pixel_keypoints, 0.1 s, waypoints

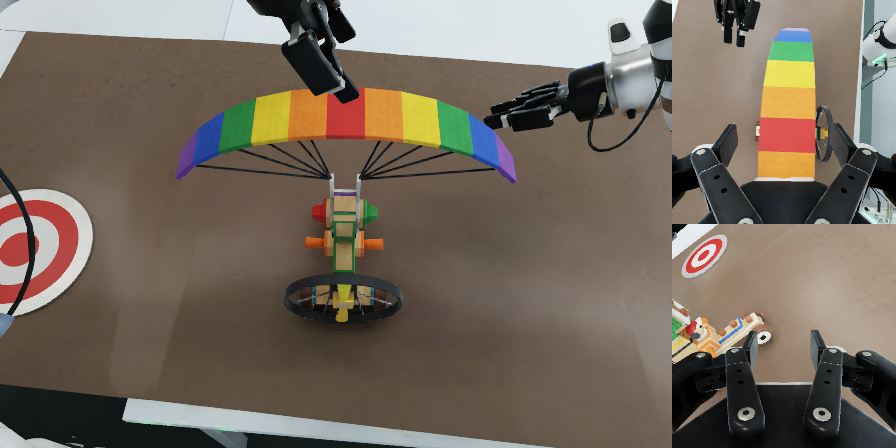R 247 -166 826, -82 14 56, 44 -49 75, 48. L 15 -165 566, 50 43 75, 2 86 -51, 88. Camera 859, -1 -49 -87

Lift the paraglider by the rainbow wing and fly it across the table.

R740309500653352498662328502 L452155506517336508516232501
